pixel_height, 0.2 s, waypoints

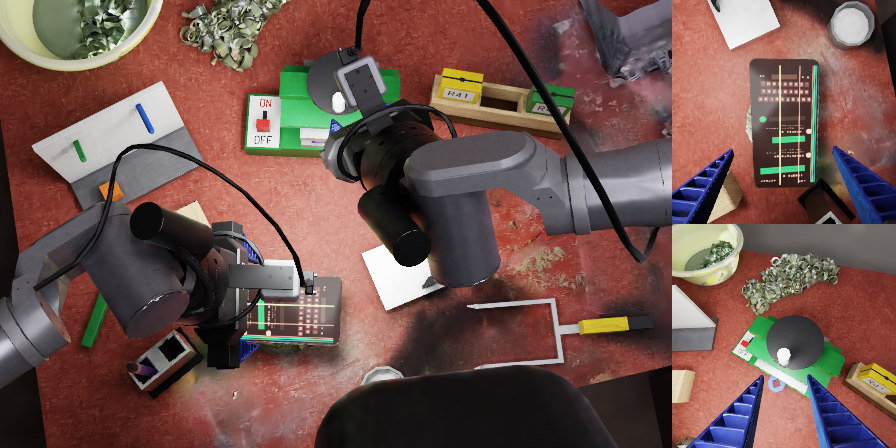R 20 928 351, -33 70 64, 89 0 46, 45. L -100 1025 143, 39 92 0, 0 0 -100, 102. Camera 1120, 0 97 23, 100 0 0

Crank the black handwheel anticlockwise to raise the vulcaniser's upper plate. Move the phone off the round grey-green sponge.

R352113188500500500499 L259303091500500500501
